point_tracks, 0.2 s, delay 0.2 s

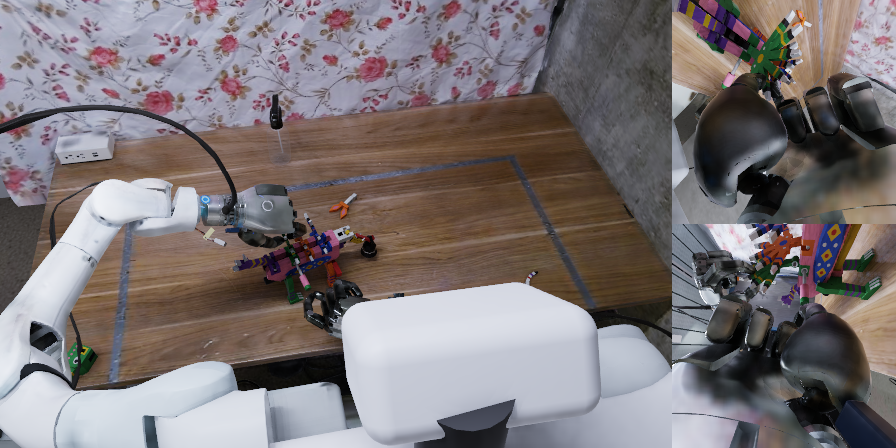R -48 148 1095, -69 -36 63, 68 -1 74, 0, tips 7 -168 230, 6 -172 232, 9 -149 145, 31 -152 139, 49 -153 126. L -97 31 1061, 17 37 91, 87 -49 4, 4, tips -28 164 220, -28 177 218, -17 158 128, 3 162 122, 21 171 111. Camera 1060, 0 -62 -78
0: (354.2, 324.7, 1.019)
1: (308.8, 297.2, 1.087)
2: (315.7, 296.2, 1.102)
3: (0.007, -0.168, 0.230)
4: (0.006, -0.172, 0.232)
5: (0.009, -0.149, 0.145)
6: (0.031, -0.152, 0.139)
7: (0.049, -0.153, 0.126)
10: (269.8, 216.7, 0.951)
11: (292.3, 236.8, 1.061)
12: (281.5, 242.9, 1.060)
13: (-0.028, 0.164, 0.220)
14: (-0.028, 0.177, 0.218)
15: (-0.017, 0.158, 0.128)
16: (0.003, 0.162, 0.122)
17: (0.021, 0.171, 0.111)

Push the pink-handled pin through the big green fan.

0: (354.1, 324.8, 1.019)
1: (308.8, 297.2, 1.087)
2: (315.7, 296.2, 1.102)
10: (270.2, 220.5, 0.960)
11: (291.5, 240.8, 1.070)
12: (282.8, 245.7, 1.069)
13: (-0.028, 0.163, 0.220)
14: (-0.028, 0.178, 0.218)
